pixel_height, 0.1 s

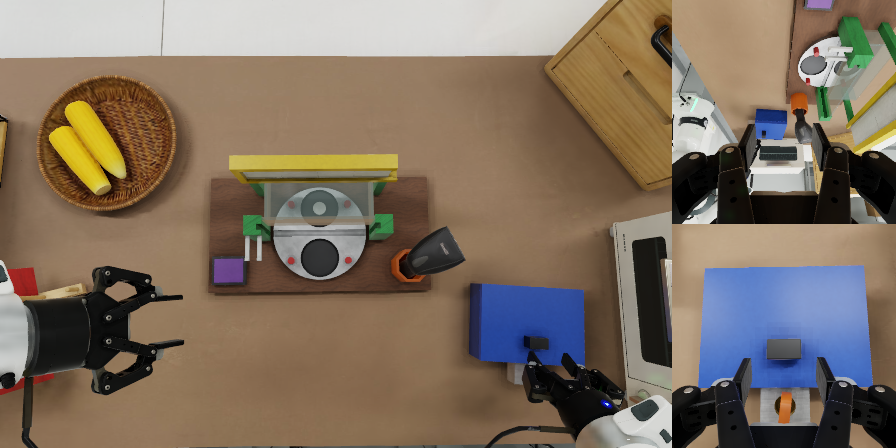R 353 757 -133, 0 90 44, 100 3 -7, 56. L -213 559 -50, 60 80 4, -6 0 100, 53. Camera 870, -1 99 13, 100 1 0

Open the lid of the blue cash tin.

R544352095500500500501 L173320311500500500501
